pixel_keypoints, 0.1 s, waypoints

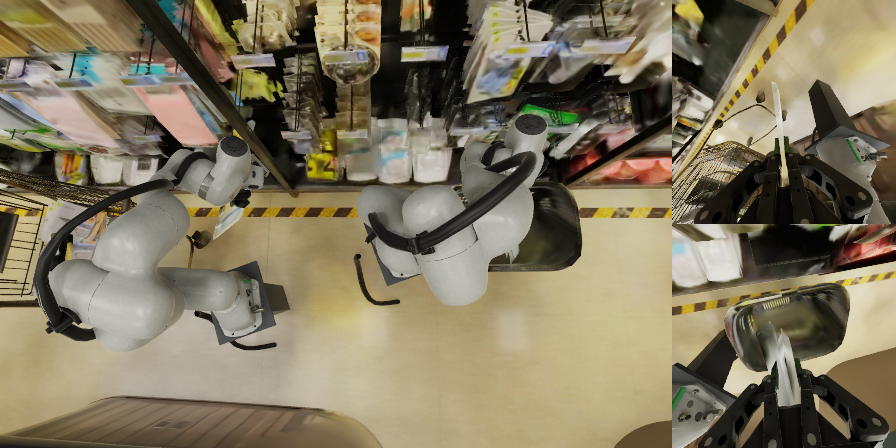R 537 -116 1205, 24 35 91, 97 -1 -25, 31. L -347 -74 1274, -26 36 89, 73 68 -6, 9. Camera 1687, -10 -20 -98

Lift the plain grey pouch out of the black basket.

R676415495666442493673442498 L413444523412468522408462521
